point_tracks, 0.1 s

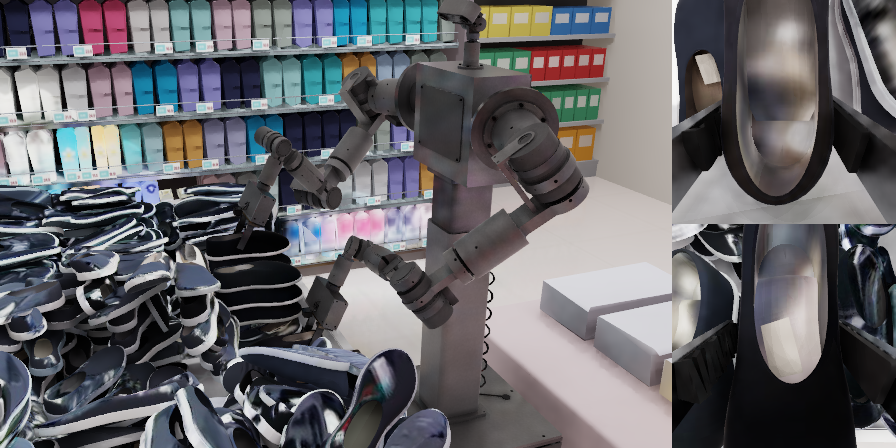R -282 48 1990, -43 89 15, -34 -32 88, 66. L -78 327 1914, -41 90 18, -32 -32 89, 56. Camera 1068, 0 -94 -34
0: (255.8, 203.4, 1.972)
1: (241.9, 245.5, 1.952)
2: (235.4, 235.5, 2.028)
10: (325.3, 303.6, 1.893)
11: (304.1, 335.0, 1.948)
12: (311.9, 347.9, 1.880)

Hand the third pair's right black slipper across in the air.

0: (255.7, 199.8, 1.968)
1: (241.7, 241.9, 1.948)
2: (235.3, 232.1, 2.023)
10: (324.1, 300.7, 1.880)
11: (305.7, 335.8, 1.919)
12: (309.3, 341.8, 1.888)
